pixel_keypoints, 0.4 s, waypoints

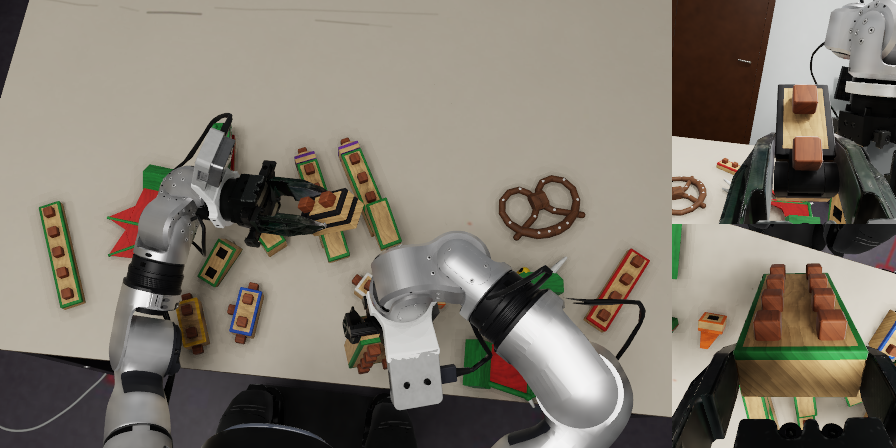R 53 119 730, -8 41 91, -98 13 -15, 64. L -16 -14 693, 93 12 -35, -28 83 -47, 31. Camera 919, 0 -30 -95

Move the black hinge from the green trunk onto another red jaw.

R529624534538639531510672537 L402459503501492533506469512
